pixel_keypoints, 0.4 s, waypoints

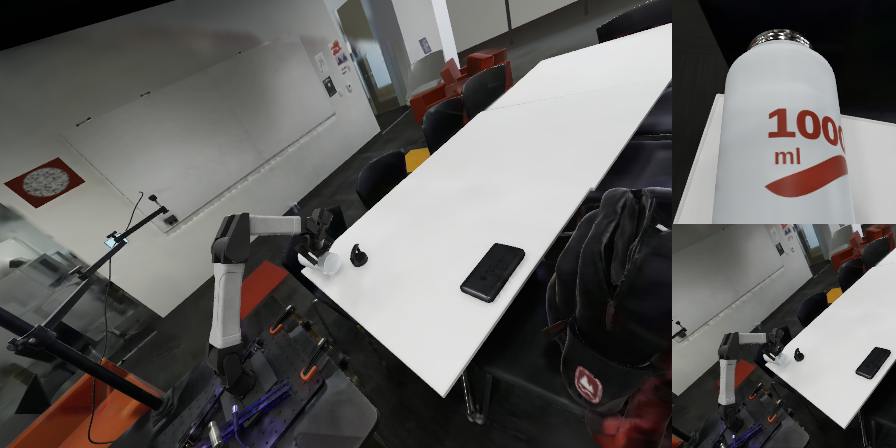R -58 134 1017, -15 38 91, 60 -69 39, 74. Camera 618, -47 -76 -45

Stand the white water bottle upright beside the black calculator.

R490542469482569471496547468
